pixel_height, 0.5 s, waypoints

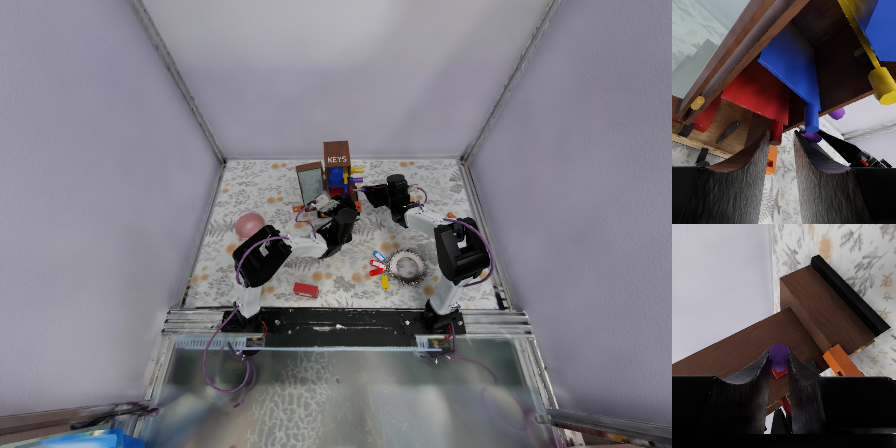R 104 818 639, -32 49 81, 4 86 -50, 18. L 18 794 583, -9 7 99, 70 -71 11, 24. Camera 957, -2 86 51, 100 2 0

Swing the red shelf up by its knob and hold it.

R364189140501501500482 L346198163500502499501
